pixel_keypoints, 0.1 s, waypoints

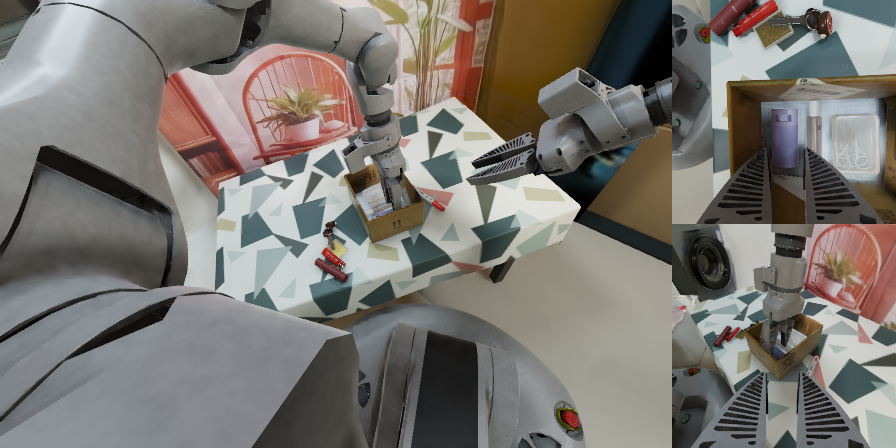R 291 -108 556, -52 19 83, 45 -77 46, 40. L 155 -54 739, 27 70 66, -24 -61 75, 45. Base. Head 25 54. Camera 643, -22 -59 -78

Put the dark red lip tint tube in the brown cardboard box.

R709384501638438497644406503 L550413497551459501561481493 B500500500 E500498
